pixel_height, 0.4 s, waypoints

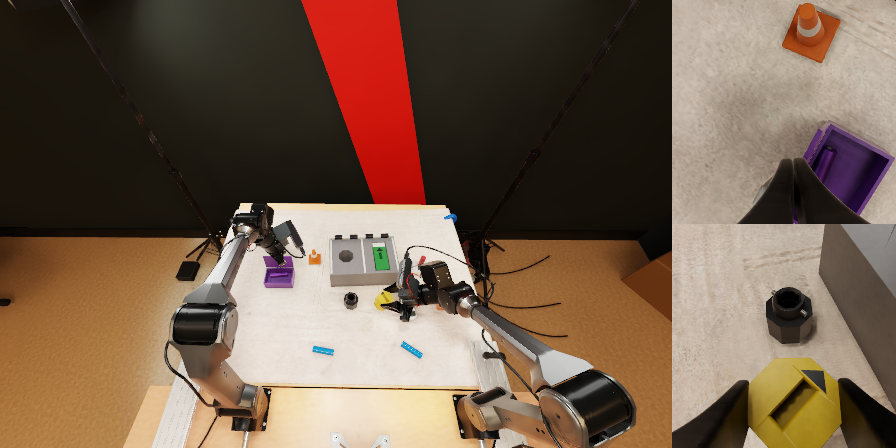R 134 774 339, -73 65 21, 27 0 96, 46. L -202 747 497, 17 95 27, 47 17 -87, 0. Camera 876, -2 77 63, 100 3 0

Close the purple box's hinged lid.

R387298102500500500454 L284249111493486474500
